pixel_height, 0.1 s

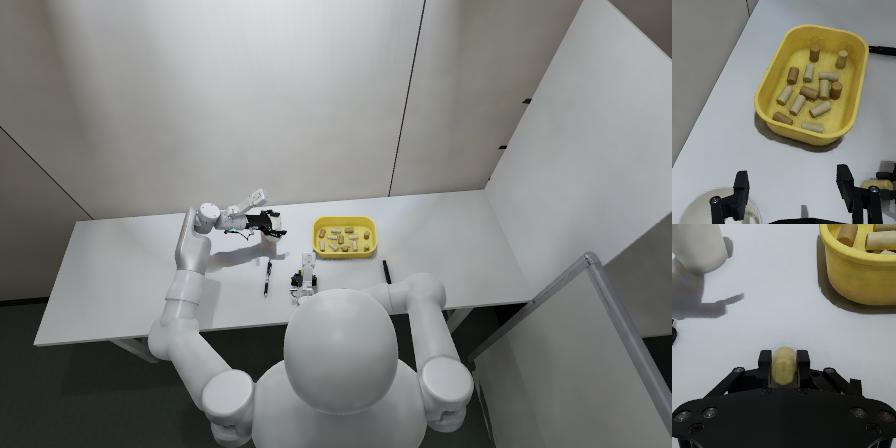R -126 1214 577, -13 60 79, 99 14 6, 18. L -203 1060 694, 75 58 31, 38 0 -92, 71. Camera 1248, -1 84 55, 100 1 0

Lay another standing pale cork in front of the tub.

R303278025499499500495 L279224187500500500500
